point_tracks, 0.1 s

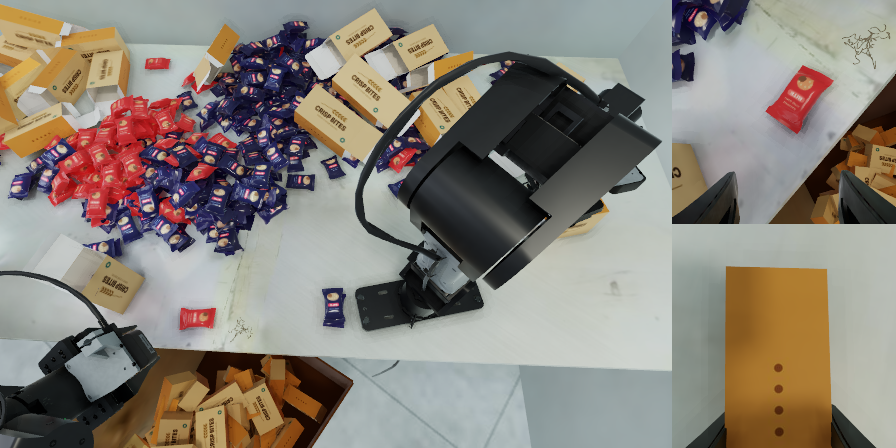R 380 -20 607, 50 38 78, 20 83 -53, 41. L -270 169 493, 32 -21 93, 61 79 -3, 51. Camera 599, -1 -44 -90
0: (561.1, 178.2, 0.514)
1: (552.8, 197.8, 0.623)
2: (571.9, 227.1, 0.591)
10: (44.4, 407.2, 0.382)
11: (153.3, 368.5, 0.492)
12: (122.5, 327.0, 0.494)

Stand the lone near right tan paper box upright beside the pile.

0: (560.9, 178.3, 0.514)
1: (553.0, 198.1, 0.623)
2: (571.7, 226.8, 0.592)
10: (69.8, 380.4, 0.383)
11: (158.8, 366.9, 0.498)
12: (139.6, 319.9, 0.504)
